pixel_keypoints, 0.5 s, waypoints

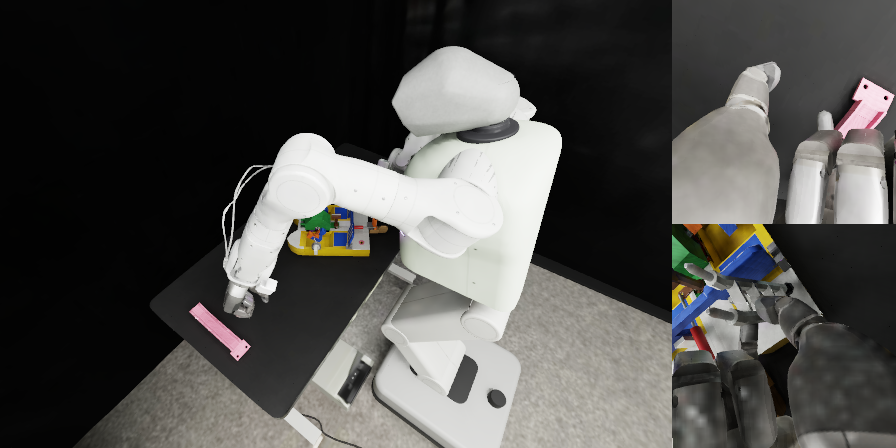R 116 -90 1206, -86 22 45, 2 -88 48, 6, tips -39 -88 191, -40 -102 193, -24 -79 96, -4 -83 91, 16 -88 80. L -235 247 888, 37 67 64, -79 59 -16, 56, tips -50 63 200, -50 130 200, -25 76 100, -5 79 94, 14 83 85. Camera 935, 0 -67 -74

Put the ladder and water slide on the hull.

R557455500529469503529465498t500500500i500500500r500500500l500500500 L364616520374672487401644506t500500500r500500500
